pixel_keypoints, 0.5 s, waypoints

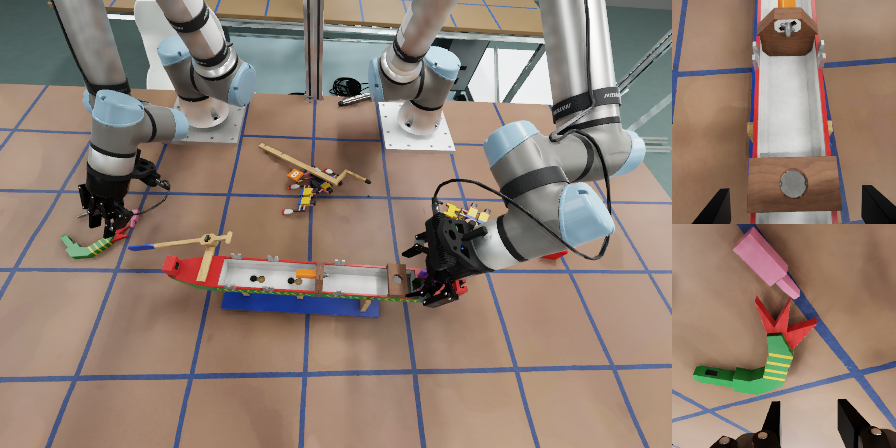R -562 13 676, -46 79 42, 83 54 -11, 40. L 146 109 588, -56 40 73, 4 -86 50, 85. Camera 706, 6 -50 -86

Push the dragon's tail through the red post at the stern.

R279450551261499540270519526 L619551500567541503572617497
